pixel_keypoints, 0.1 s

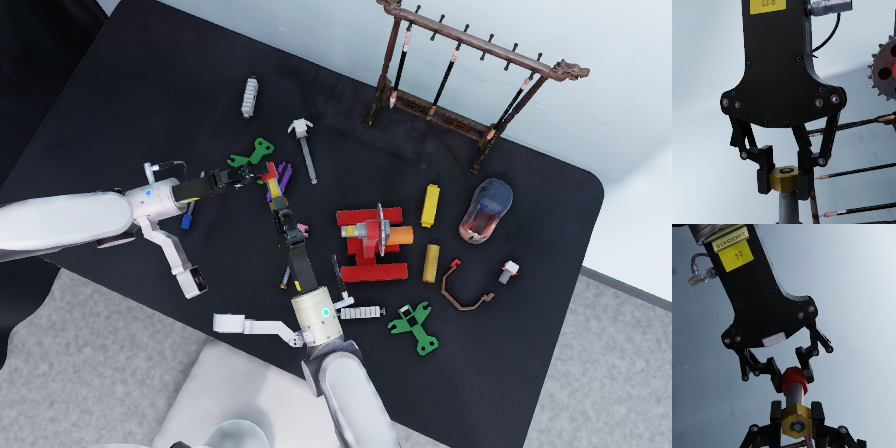R -86 -25 751, -33 -94 3, 26 -12 -96, 23. L -113 -81 754, 96 -27 -10, 10 -3 99, 24. Camera 1029, 0 -24 -97

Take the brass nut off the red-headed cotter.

R469588500442477486444475515 L353453500431423516420417482
